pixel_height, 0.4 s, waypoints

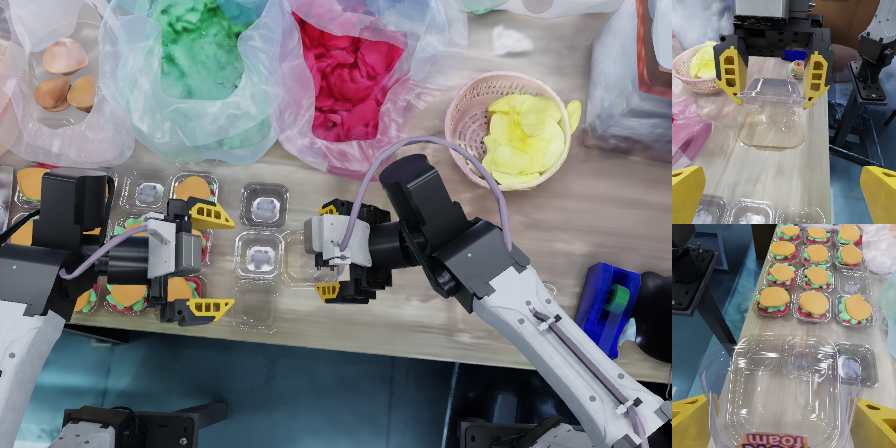R -17 744 148, -80 60 0, -4 -5 100, 72. L -136 696 131, 93 38 4, 5 -1 -100, 90. Camera 953, 0 97 25, 100 0 0

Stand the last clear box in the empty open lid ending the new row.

R324262239491497546498 L224263257500500500501
